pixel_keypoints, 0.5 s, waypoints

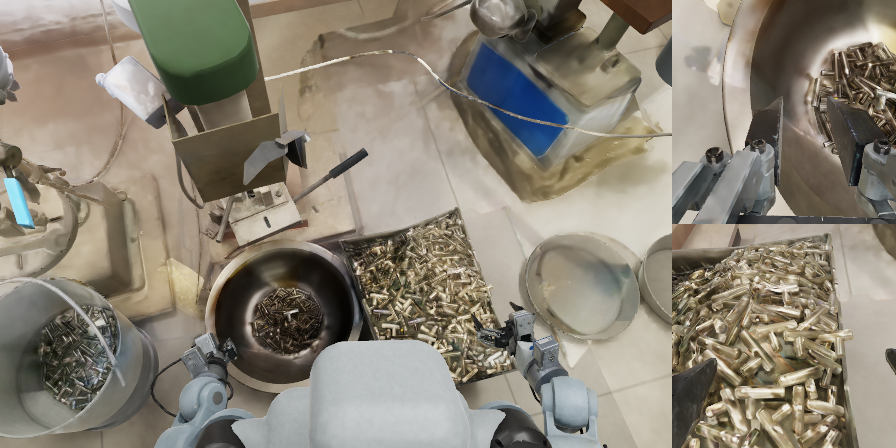R 376 205 1186, -23 -46 85, 96 -25 13, 101. L -300 322 1321, -7 -17 98, 88 -48 -2, 27. Camera 1542, 0 -42 -91

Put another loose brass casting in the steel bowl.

L339735403359691412340709412
